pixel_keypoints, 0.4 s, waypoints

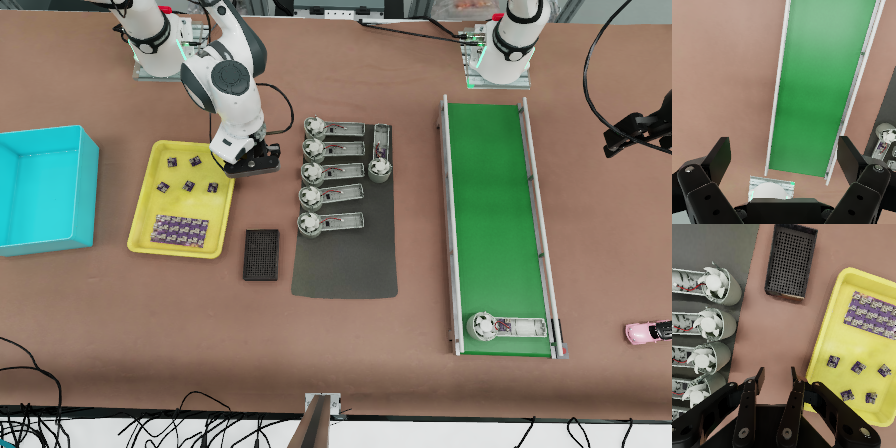R -209 -142 1048, -5 37 93, -98 16 -11, 46. L 487 -122 651, 5 28 96, -99 12 1, 88. Camera 1039, 1 -32 -95

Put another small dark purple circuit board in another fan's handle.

R354397511384433507357428516 L852328500761395500830383500
